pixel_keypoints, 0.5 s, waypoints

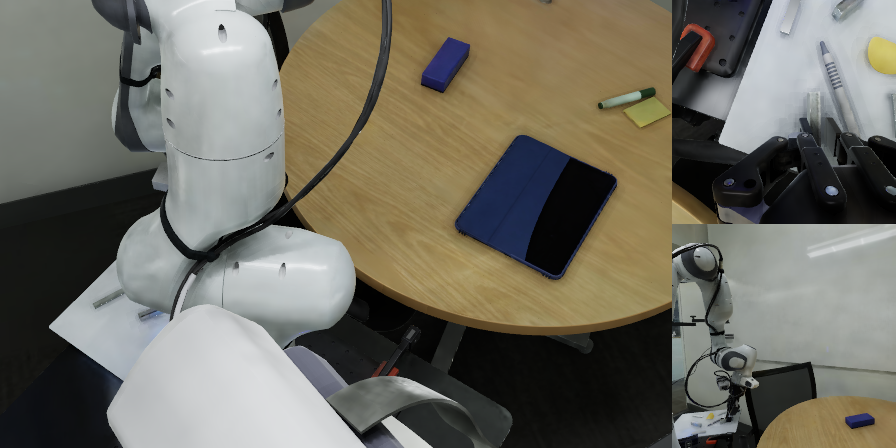R -199 31 1332, -10 82 56, -97 -21 14, 20. Camera 1120, 0 -59 -81

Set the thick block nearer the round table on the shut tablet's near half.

R378439499383534501372530499
